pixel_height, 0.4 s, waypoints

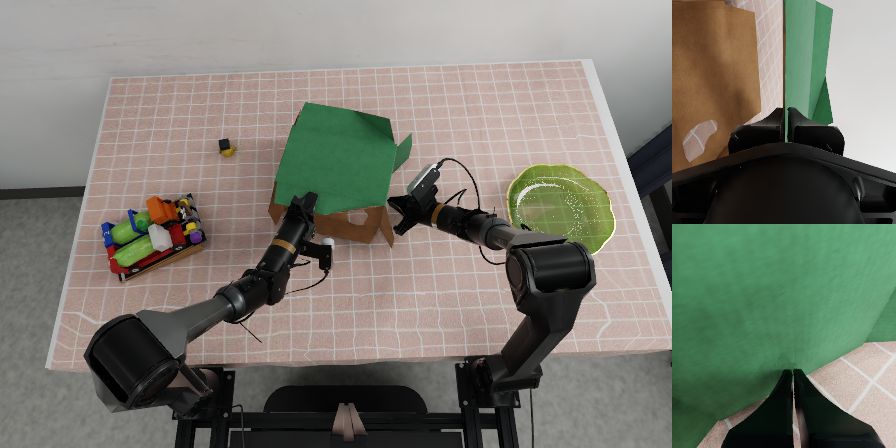R 119 875 406, -64 57 51, 63 1 78, 0. L -66 761 360, 33 29 90, 8 -96 28, 3. Camera 915, -2 93 37, 100 2 0

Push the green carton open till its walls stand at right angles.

R390204036500495499500 L317202152499503500497
